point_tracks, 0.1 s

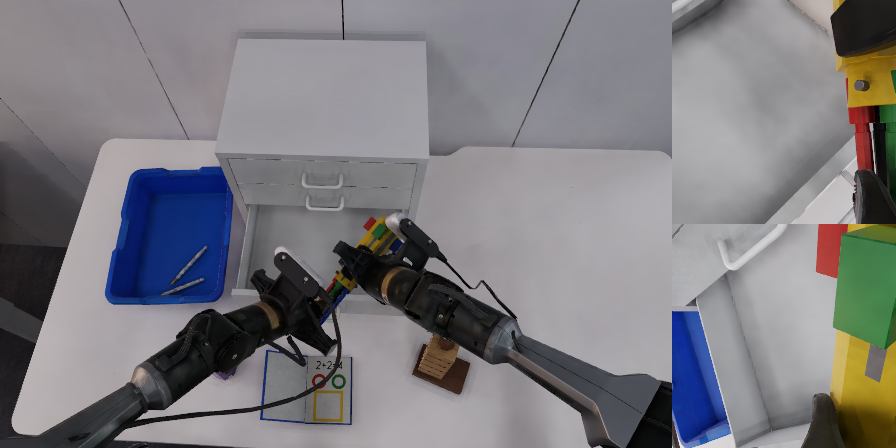R 36 71 818, -39 -12 91, 72 58 38, 44. L -26 119 799, 53 -11 84, 71 60 -37, 19. Camera 1014, -4 -46 -89
0: (394.7, 284.3, 0.709)
1: (344.2, 256.5, 0.806)
2: (371.6, 278.2, 0.831)
10: (271.6, 319.6, 0.698)
11: (328.4, 307.3, 0.792)
12: (311.3, 291.1, 0.806)

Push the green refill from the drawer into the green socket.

0: (397.2, 284.7, 0.706)
1: (356.3, 264.0, 0.813)
2: (364.9, 270.9, 0.820)
10: (256.1, 328.0, 0.677)
11: (316.6, 315.3, 0.771)
12: (299.0, 298.4, 0.786)
